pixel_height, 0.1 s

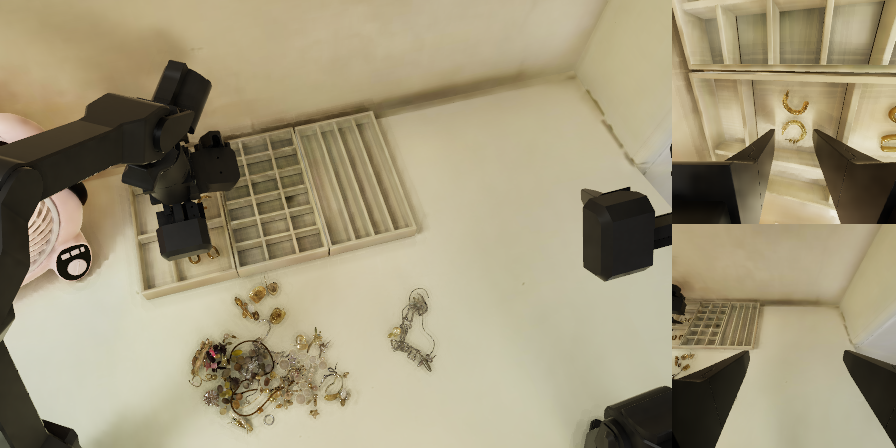R 264 432 272, -21 64 74, 96 0 27, 86. L -215 700 414, -9 97 22, 26 24 -94, 34. Camera 721, 0 88 48, 100 0 0

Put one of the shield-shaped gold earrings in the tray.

R637187289 L180198036500500500503
